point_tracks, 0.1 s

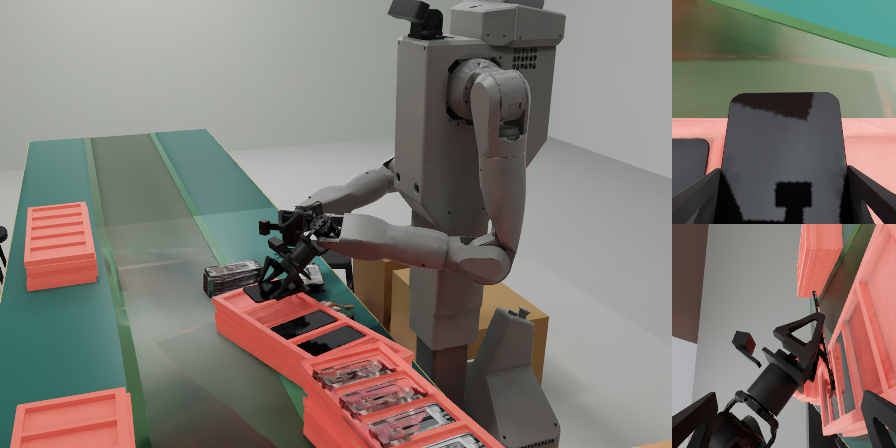R -151 47 2004, -28 33 -90, 0 94 34, 89. L -168 168 1822, -67 72 -19, -60 -37 71, 77. Camera 943, 0 -94 -34
0: (296.5, 226.7, 2.113)
1: (282.0, 222.5, 1.986)
2: (283.2, 258.5, 2.023)
10: (302.1, 255.3, 1.845)
11: (260.6, 281.3, 1.856)
12: (280.8, 297.6, 1.787)

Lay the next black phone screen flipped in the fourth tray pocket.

0: (295.5, 226.1, 2.113)
1: (281.0, 221.9, 1.986)
2: (282.2, 258.1, 2.024)
10: (300.7, 257.8, 1.856)
11: (261.6, 286.5, 1.858)
12: (280.1, 298.9, 1.797)
